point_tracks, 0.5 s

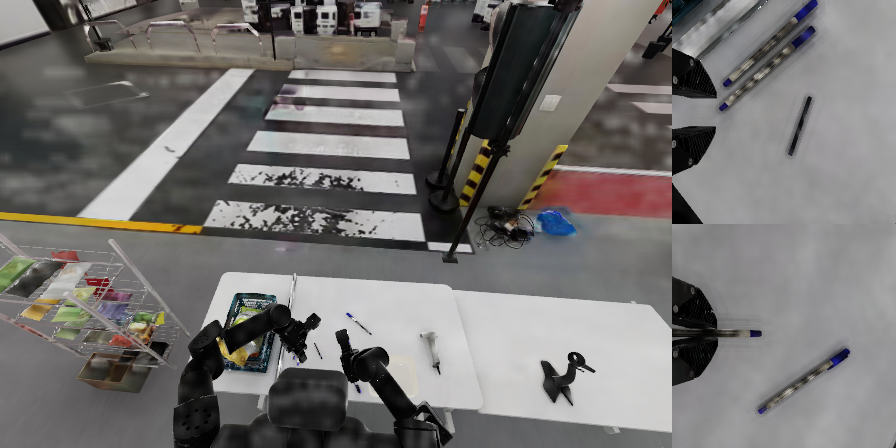R 72 582 1270, 8 24 97, 94 -33 1, 8. L -160 572 1225, 1 69 73, 73 49 -48, 26. Camera 1377, 1 -70 -72
0: (351.4, 359.4, 1.154)
1: (349.2, 354.6, 1.270)
2: (355.0, 352.6, 1.270)
10: (295.9, 345.8, 1.137)
11: (302.7, 360.0, 1.214)
12: (295.6, 352.3, 1.236)

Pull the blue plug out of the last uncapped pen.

0: (348.0, 363.4, 1.134)
1: (346.6, 355.2, 1.252)
2: (350.0, 352.3, 1.253)
10: (298.2, 343.7, 1.138)
11: (303.0, 359.4, 1.210)
12: (299.2, 349.5, 1.239)
